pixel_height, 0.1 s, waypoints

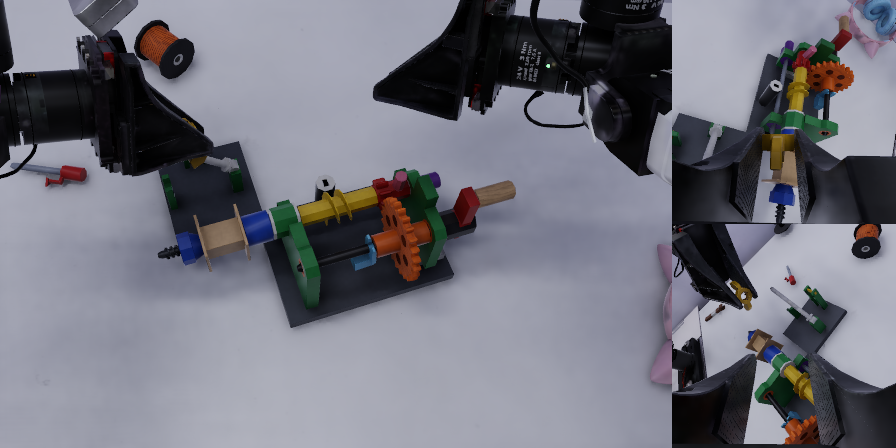R 77 469 398, -93 19 30, 36 53 77, 42. L -103 515 365, 90 26 34, 43 -42 -80, 24. Camera 706, 5 88 47, 100 -5 0

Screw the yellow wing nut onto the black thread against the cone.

R407101198507496479501 L163178163511509519476
